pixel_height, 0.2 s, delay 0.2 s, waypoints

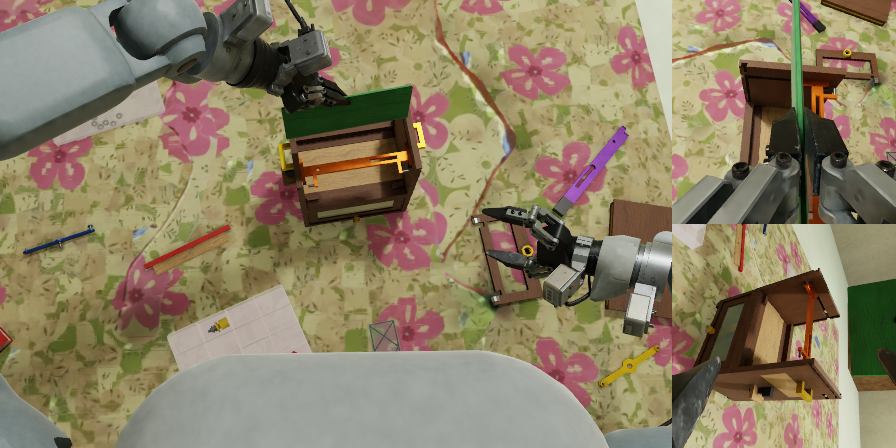R 218 898 225, -87 36 33, -23 -90 38, 100. L 13 826 400, 69 72 6, 20 -12 -97, 5. Camera 1200, 0 97 26, 100 0 0

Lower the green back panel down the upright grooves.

R505217302501500500501 L345081366504501502495
